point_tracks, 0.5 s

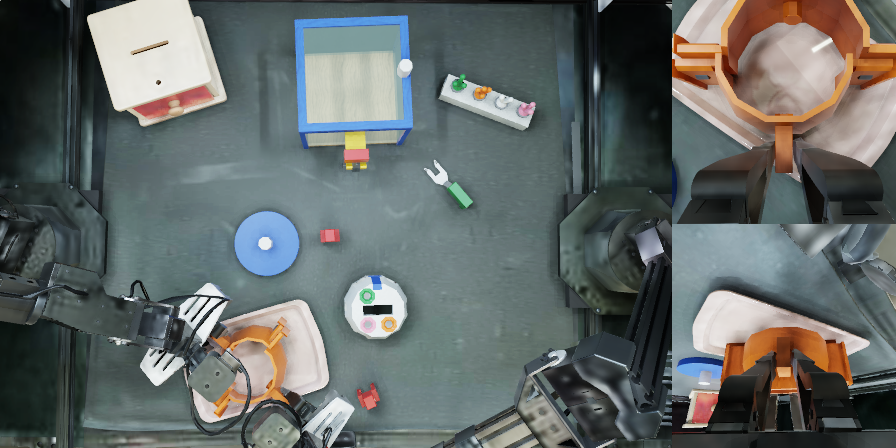R -83 267 799, -50 -38 78, -67 74 -6, 12. L -182 177 811, 32 32 89, -63 77 -4, 12. Camera 870, 0 -5 -100
0: (319.0, 455.4, 0.706)
1: (288.8, 390.4, 0.800)
2: (274.9, 406.2, 0.798)
10: (172.2, 326.9, 0.704)
11: (212.1, 345.7, 0.810)
12: (225.3, 329.7, 0.811)

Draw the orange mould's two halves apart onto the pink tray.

0: (317.6, 450.0, 0.715)
1: (286.7, 388.2, 0.808)
2: (277.8, 397.9, 0.808)
10: (172.8, 327.2, 0.703)
11: (214.8, 343.0, 0.810)
12: (223.2, 332.9, 0.811)
